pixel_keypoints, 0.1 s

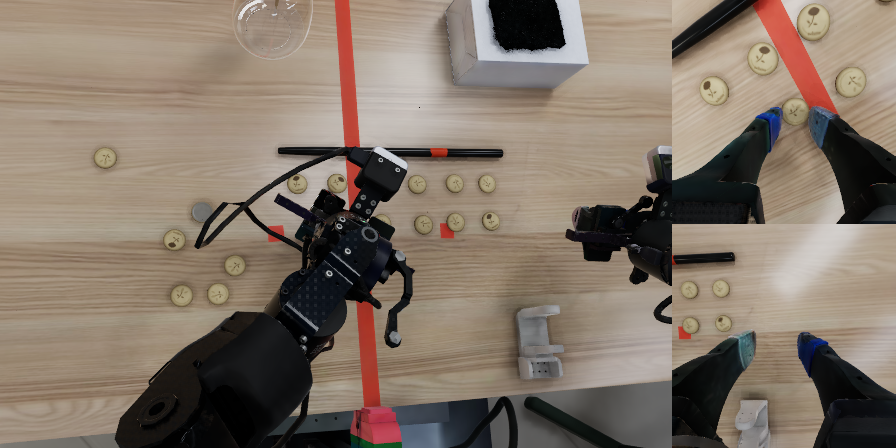R 303 -9 714, -20 -30 93, 97 5 22, 33. L 8 -1 727, -3 -15 99, 87 49 10, 24. Camera 701, 23 -21 -95

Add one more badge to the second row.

R827540500736486500775490500 L513525501520509500497489502
